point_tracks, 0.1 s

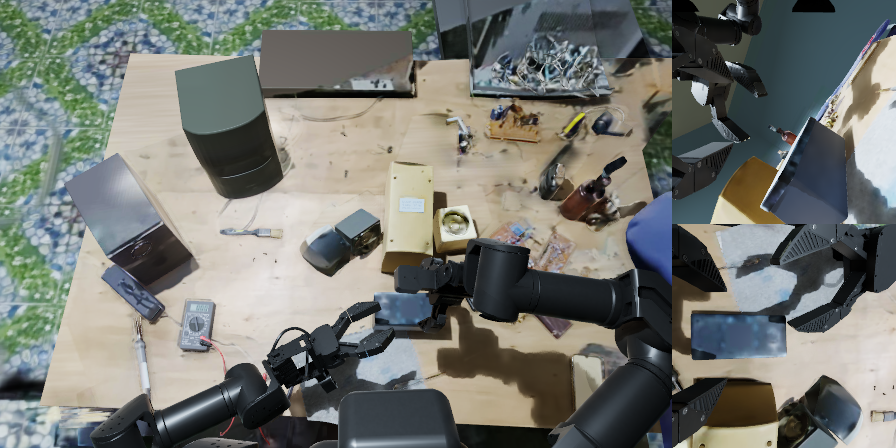R 194 180 1140, -21 38 90, 3 -92 39, 104. L 113 211 1102, 90 -42 7, -31 -54 78, 77. Camera 1282, -2 -40 -92
0: (440.5, 288.3, 1.032)
1: (420.9, 328.6, 1.116)
2: (419.0, 276.1, 1.164)
10: (337.9, 341.8, 1.094)
11: (378.2, 303.7, 1.140)
12: (395.2, 333.8, 1.064)

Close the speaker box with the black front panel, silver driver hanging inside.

done
